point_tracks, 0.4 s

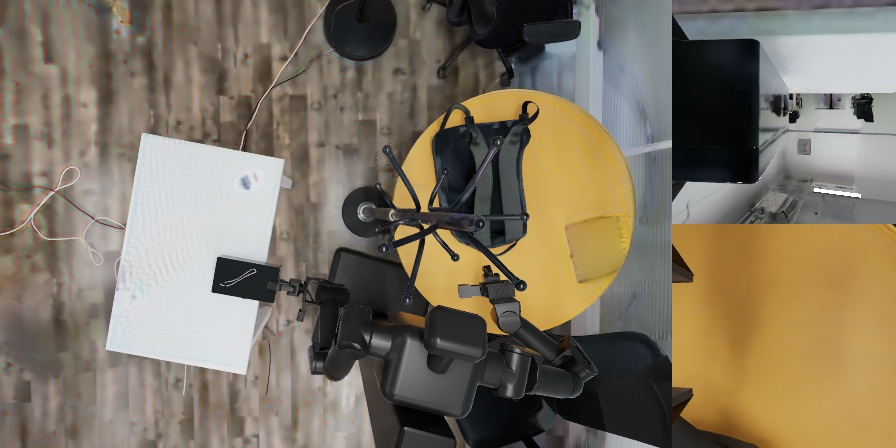R 577 213 1635, 15 -6 99, -15 -99 -4, 76. L -260 232 1677, -98 -17 -2, 2 4 -100, 78. Camera 1746, 2 3 -100
0: (493.4, 286.2, 1.516)
1: (488.5, 292.1, 1.637)
2: (485.2, 267.4, 1.633)
10: (300.0, 288.3, 1.680)
11: (268.0, 285.4, 1.628)
12: (271.5, 280.9, 1.726)

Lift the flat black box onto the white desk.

0: (493.4, 286.2, 1.516)
1: (488.5, 292.2, 1.637)
2: (485.1, 267.4, 1.633)
10: (297.2, 286.9, 1.697)
11: (266.3, 283.0, 1.666)
12: (268.4, 280.5, 1.723)
